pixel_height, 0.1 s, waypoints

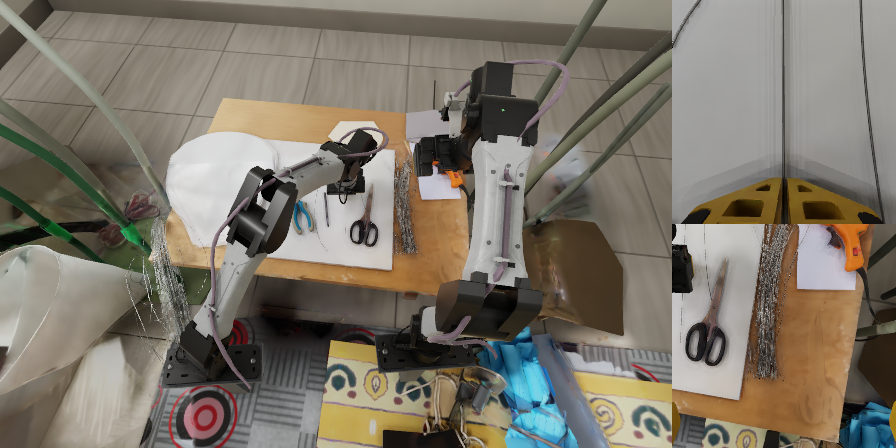R 212 569 479, -2 89 45, 100 0 6, 94. L 14 859 643, 0 90 43, 100 0 1, 1. Camera 878, -1 85 52, 100 1 0

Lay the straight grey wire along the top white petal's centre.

R450164309 L343175065505501496499
